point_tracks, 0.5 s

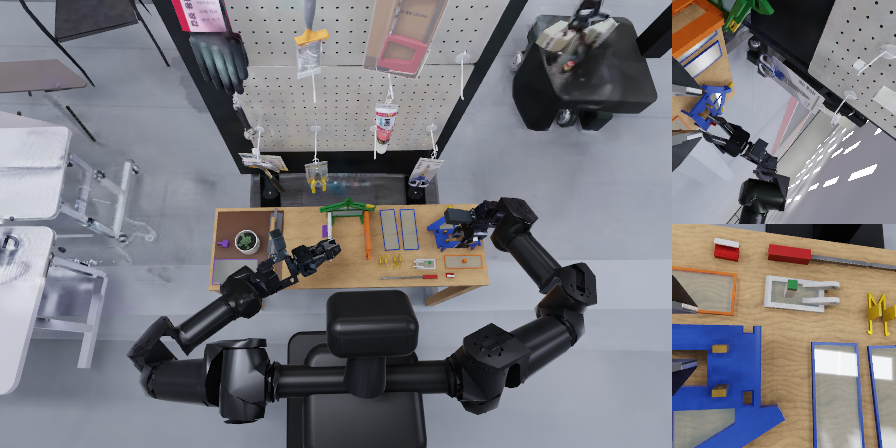R 429 58 1265, -24 49 84, -7 -87 48, 35. L -8 68 1089, 88 -41 23, 42 44 -80, 27. Camera 1354, 0 -32 -95
0: (477.9, 223.9, 1.164)
1: (460.2, 247.7, 1.251)
2: (456.5, 233.6, 1.278)
10: (297.3, 263.9, 1.061)
11: (336.6, 250.4, 1.070)
12: (330.2, 242.8, 1.107)

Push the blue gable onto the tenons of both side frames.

0: (475.3, 226.1, 1.177)
1: (458.0, 249.6, 1.264)
2: (454.3, 235.3, 1.292)
10: (297.2, 263.9, 1.061)
11: (336.6, 250.5, 1.070)
12: (330.1, 242.7, 1.108)
